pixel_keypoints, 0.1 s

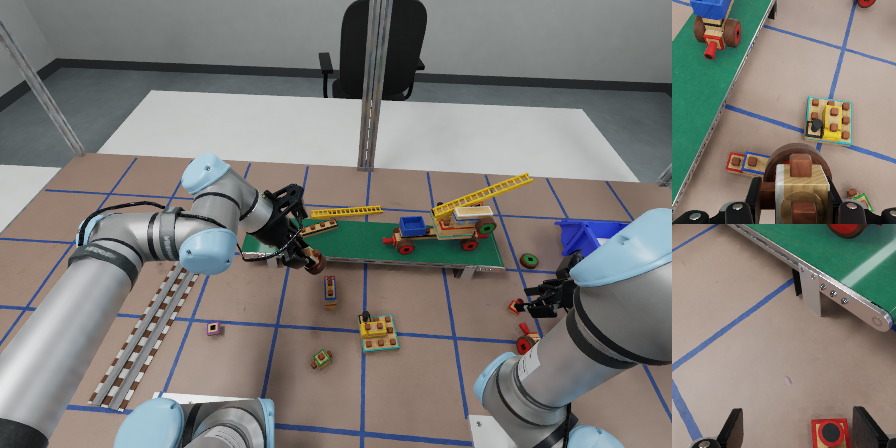R 498 202 929, -56 26 79, 67 -41 61, 73. L -64 71 781, 51 51 69, 24 69 -69, 43. Camera 897, 1 -67 -74

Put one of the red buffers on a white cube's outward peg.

R747630504691640518702610503 L438507500472553518471542483
